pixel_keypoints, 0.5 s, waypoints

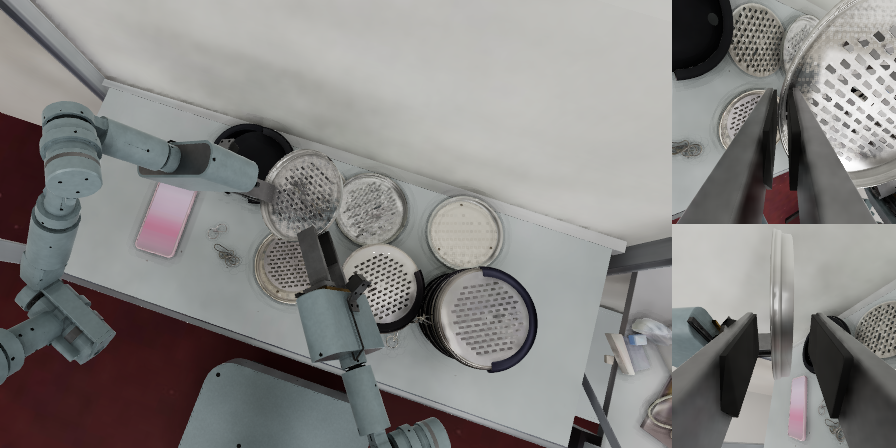R -30 24 697, -30 -89 36, 48 19 86, 35. L -117 -51 754, 57 19 80, 81 6 -59, 6. Camera 914, 0 -19 -98

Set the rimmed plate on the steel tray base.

R500619509470504523482510495 L369421500433453503423452497
